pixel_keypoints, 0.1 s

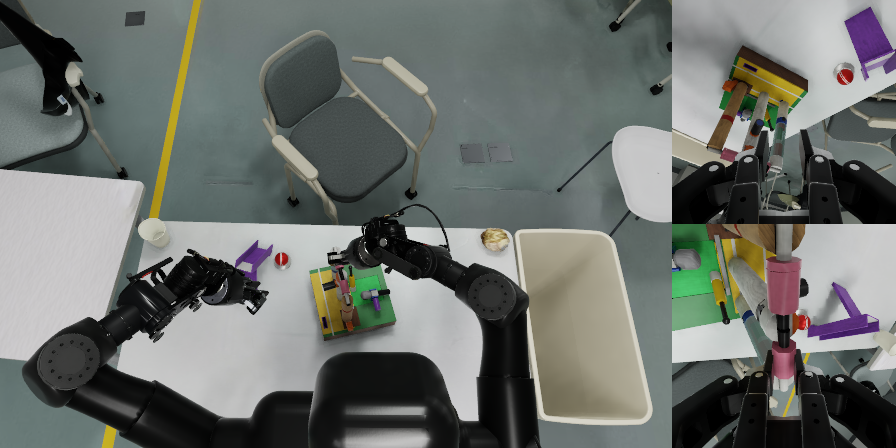R 9 93 1176, -41 21 89, -90 4 -43, 20. L -178 153 1084, 39 17 91, -65 -64 40, 29. Camera 1372, 0 -41 -91

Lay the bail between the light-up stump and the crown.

R525544500507554496500556504 L393592525409577530434613519
